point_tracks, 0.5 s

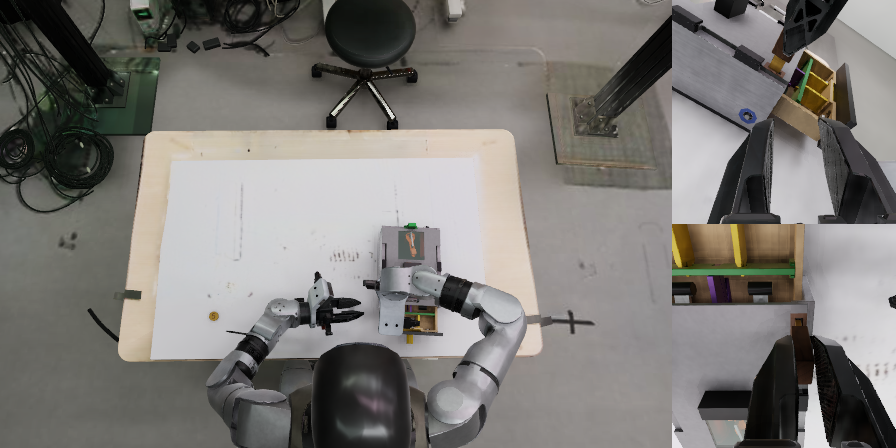R 113 157 1017, -1 29 96, -100 -6 1, 10. L 48 185 1027, 97 -4 22, 19 68 -71, 24. Camera 1115, 1 -31 -95
0: (394.8, 287.1, 0.902)
1: (394.6, 296.3, 1.017)
2: (381.0, 295.6, 1.017)
10: (303.9, 312.7, 1.001)
11: (360.2, 316.3, 1.012)
12: (355.8, 300.1, 1.043)

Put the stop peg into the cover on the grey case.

0: (394.0, 287.3, 0.905)
1: (391.9, 296.7, 1.019)
2: (382.7, 296.3, 1.019)
10: (304.0, 312.7, 1.001)
11: (360.3, 316.2, 1.012)
12: (355.8, 300.0, 1.043)
